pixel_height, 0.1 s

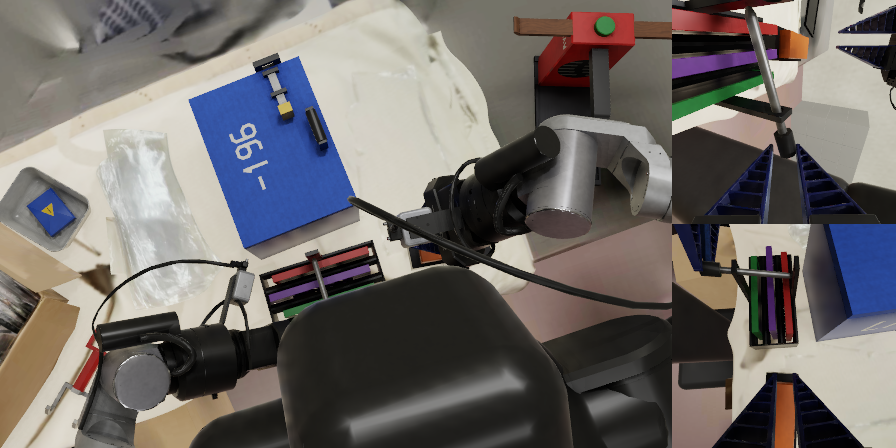R 109 963 142, -52 84 -14, -26 0 96, 18. L -4 989 9, 87 44 23, 42 -90 13, 25. Camera 1110, 0 99 17, 100 0 0

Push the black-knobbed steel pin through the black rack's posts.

R414238147500500500499 L331336117500500502478
